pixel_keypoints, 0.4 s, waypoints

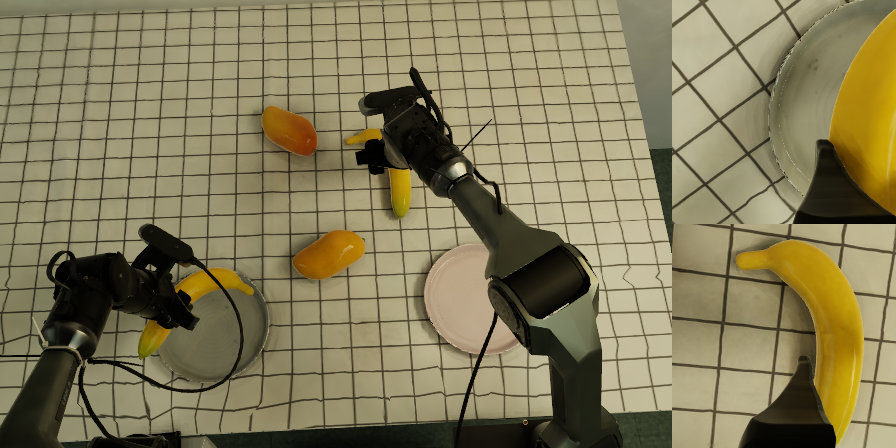R 106 -112 982, 4 2 100, 98 -18 -4, 61. L -243 119 896, 16 23 96, 84 48 -26, 34. Camera 972, 0 -33 -94

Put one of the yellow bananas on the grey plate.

R567401565538422557587409557 L316612562356628560346618550
